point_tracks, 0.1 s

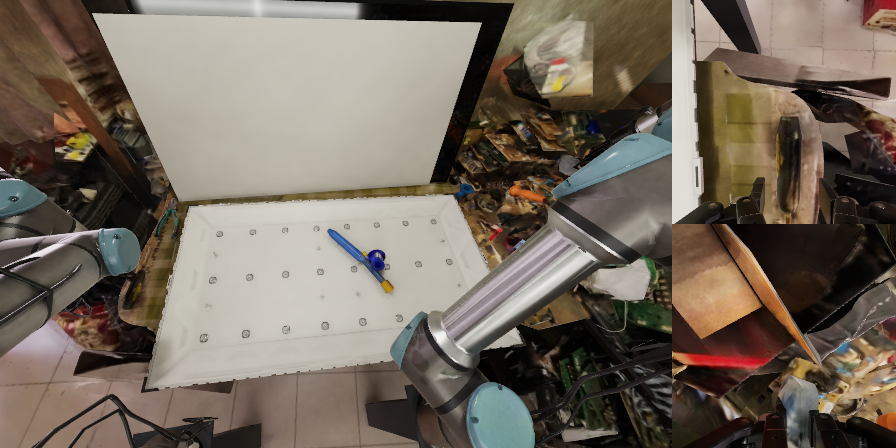R 735 -174 814, -17 32 93, -72 61 -34, 18. L -547 135 678, -7 57 82, -100 2 -9, 48. Camera 751, 7 -57 -82
0: (623.3, 143.4, 0.702)
1: (579.8, 163.6, 0.820)
2: (574.6, 170.4, 0.807)
10: (87.8, 254.6, 0.580)
11: (106.4, 277.6, 0.675)
12: (135.0, 276.5, 0.682)

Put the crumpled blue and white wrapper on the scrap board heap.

0: (619.1, 146.1, 0.710)
1: (575.4, 167.3, 0.826)
2: (572.7, 170.9, 0.819)
10: (87.9, 254.7, 0.580)
11: (106.5, 277.6, 0.675)
12: (135.0, 276.5, 0.682)
